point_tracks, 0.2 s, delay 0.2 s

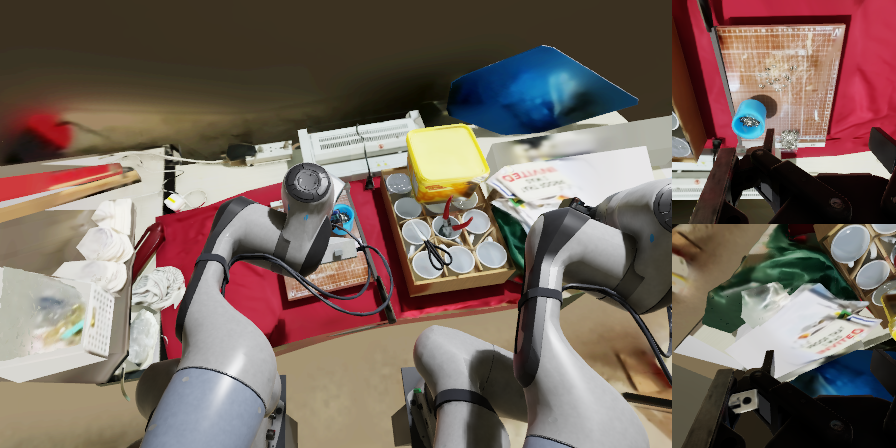R 506 3 783, 29 6 96, -84 -47 28, 88. L -64 24 921, -6 25 97, -97 21 -12, 88. Camera 1096, -1 -51 -86
0: (614.5, 221.5, 0.668)
1: (619.6, 238.8, 0.767)
2: (564.0, 213.1, 0.798)
10: (308.5, 220.6, 0.805)
11: (285.8, 239.0, 0.914)
12: (331.1, 229.3, 0.927)

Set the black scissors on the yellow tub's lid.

0: (619.0, 219.5, 0.664)
1: (625.1, 238.6, 0.761)
2: (568.9, 212.2, 0.794)
10: (337.9, 219.2, 0.823)
11: (313.9, 241.3, 0.930)
12: (357.4, 229.3, 0.943)
